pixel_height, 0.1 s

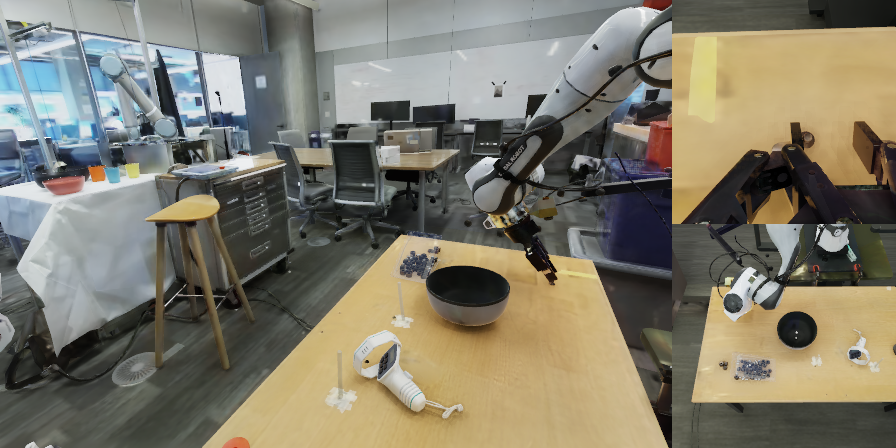R 542 432 765, 51 79 -33, -51 -3 -86, 40. Camera 469, -2 33 94, 100 5 0

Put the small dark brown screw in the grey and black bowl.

R553273034502498498501
